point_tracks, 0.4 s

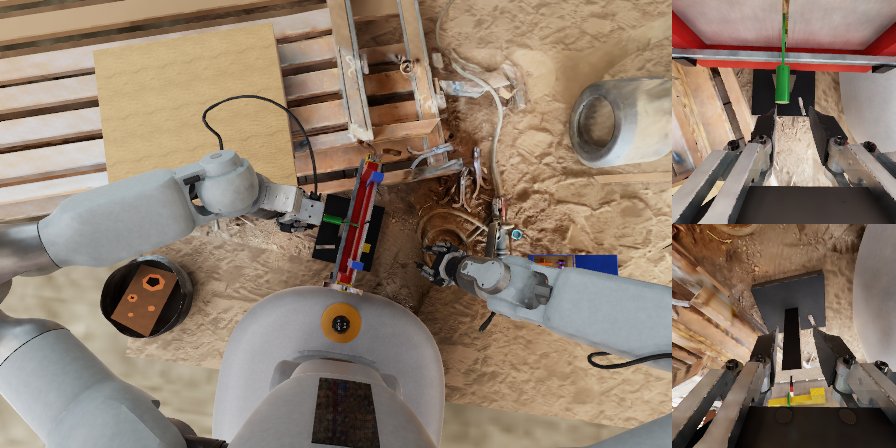R 195 75 930, -32 -10 94, -45 89 -6, 31. L -43 -11 883, 43 17 89, -22 97 -8, 29. Camera 1233, 0 -8 -100
0: (450.6, 266.6, 0.817)
1: (424.9, 246.6, 0.931)
2: (415.2, 266.3, 0.928)
10: (287.7, 207.8, 0.776)
11: (314.2, 229.7, 0.881)
12: (319.1, 208.1, 0.885)

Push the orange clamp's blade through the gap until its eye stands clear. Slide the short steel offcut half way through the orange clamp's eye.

0: (471.3, 273.1, 0.836)
1: (445.5, 251.0, 0.950)
2: (433.9, 269.4, 0.947)
10: (278.8, 212.0, 0.782)
11: (307.8, 233.4, 0.885)
12: (312.4, 211.4, 0.889)
